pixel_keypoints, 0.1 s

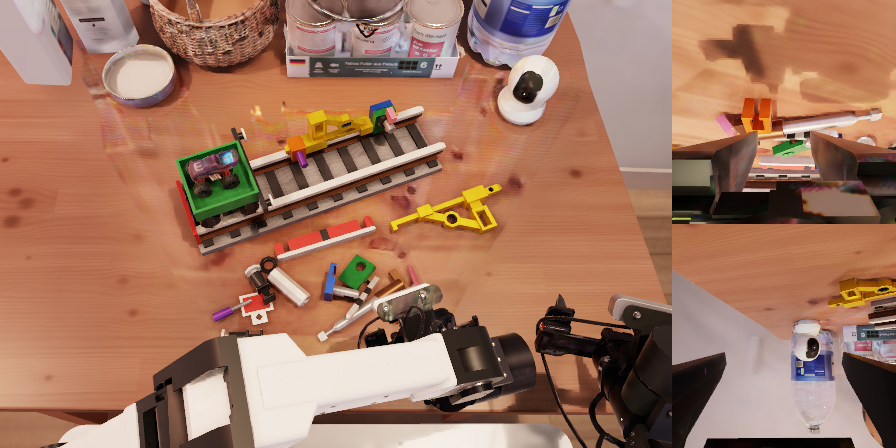R 319 106 670, 14 -45 88, -98 -19 5, 87. L 83 143 745, -20 -13 97, -94 31 -15, 41. Camera 784, 3 -44 -90

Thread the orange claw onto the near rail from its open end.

R791732500802642500715616500 L601712515545666508582645510
